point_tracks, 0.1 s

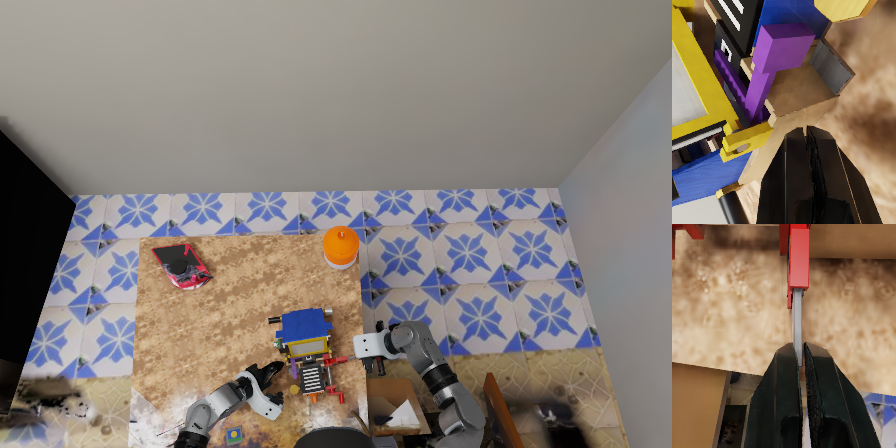R 58 309 1082, -61 43 66, -17 -89 42, 3. L -128 333 1074, 59 -19 79, -47 71 52, 0. Camera 1146, 2 -44 -90
0: (396.6, 342.7, 1.002)
1: (361.7, 361.0, 1.077)
2: (359.8, 351.1, 1.087)
10: (242.3, 391.6, 0.980)
11: (279.2, 369.5, 1.079)
12: (282.7, 364.7, 1.069)

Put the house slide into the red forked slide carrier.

0: (397.9, 343.1, 1.008)
1: (360.5, 360.9, 1.078)
2: (358.9, 352.3, 1.086)
10: (242.3, 391.7, 0.980)
11: (279.1, 369.5, 1.079)
12: (282.6, 364.7, 1.069)
